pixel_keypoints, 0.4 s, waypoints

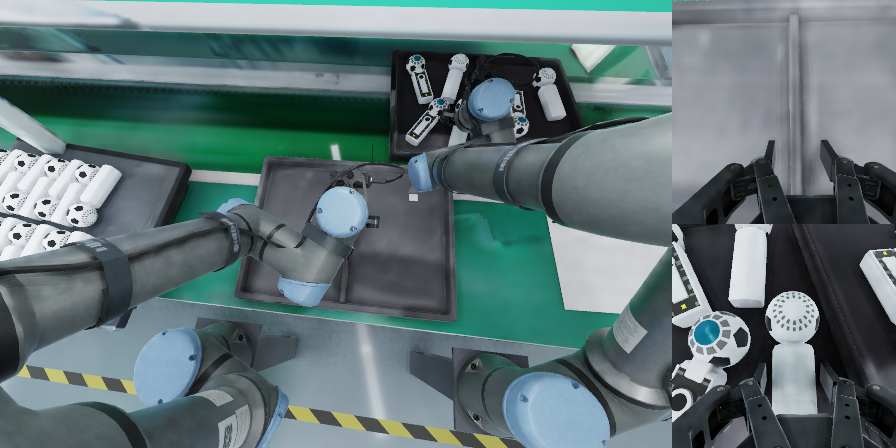R 365 -288 842, 23 -17 96, 94 29 -17, 58. L 34 -6 733, 8 4 100, 99 8 -8, 48. Camera 735, -6 -36 -93

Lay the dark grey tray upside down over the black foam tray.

R639344411612352426645360423 L511501546527505538501502539
